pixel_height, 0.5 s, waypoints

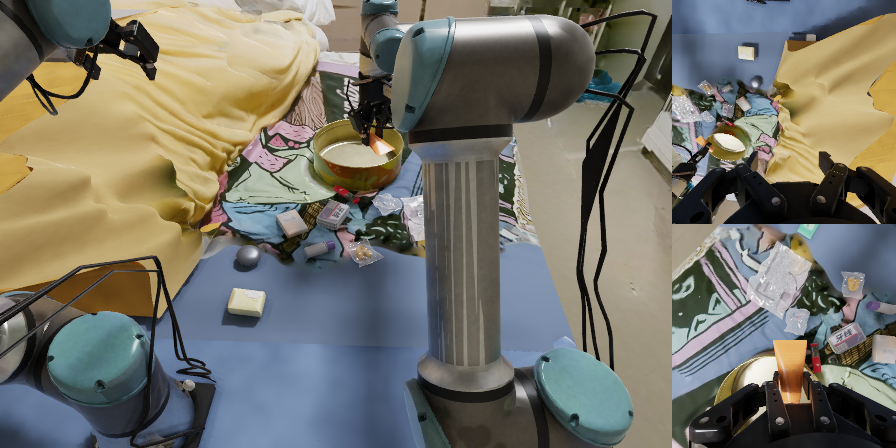R 89 595 959, 0 100 0, -82 0 -57, 37. L -338 312 692, 5 88 48, -100 2 7, 88. Camera 735, 0 68 73, 100 0 0

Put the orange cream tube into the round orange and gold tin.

R372139093500500500463
